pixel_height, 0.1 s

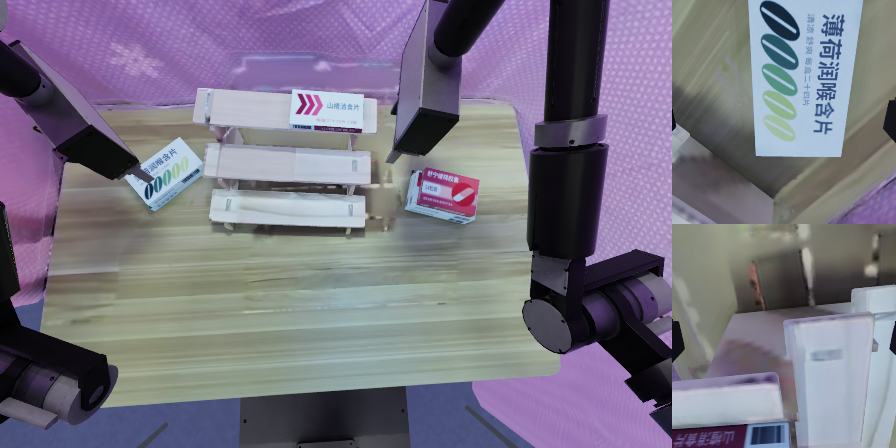R 114 419 245, -8 100 -1, -13 -2 -99, 82. L -320 456 209, -1 100 -1, -69 0 73, 81. Camera 595, 4 98 22, 100 -5 0

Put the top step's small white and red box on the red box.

R366107207501494506501 L130158139500500500501
